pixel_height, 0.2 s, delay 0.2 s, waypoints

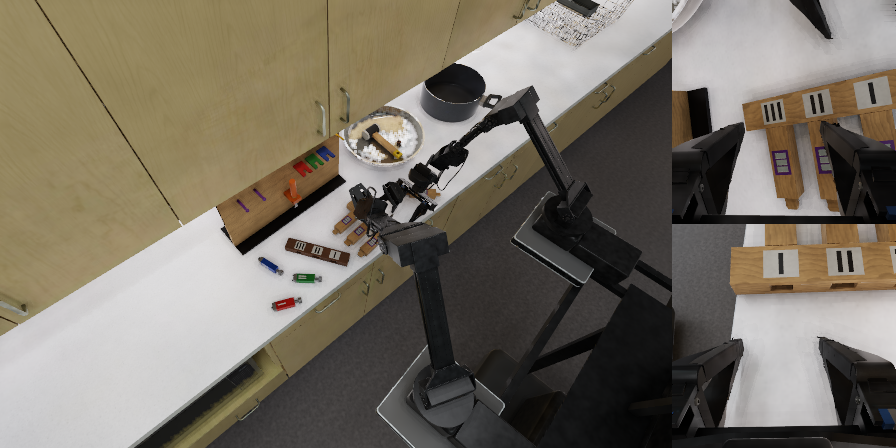R 222 1110 705, -51 71 -49, -70 0 71, 65. L 102 1034 684, 17 80 57, 50 44 -75, 64. Camera 1132, 0 86 52, 100 0 0

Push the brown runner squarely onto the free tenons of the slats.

R402216022500500500501 L352197125520500531501
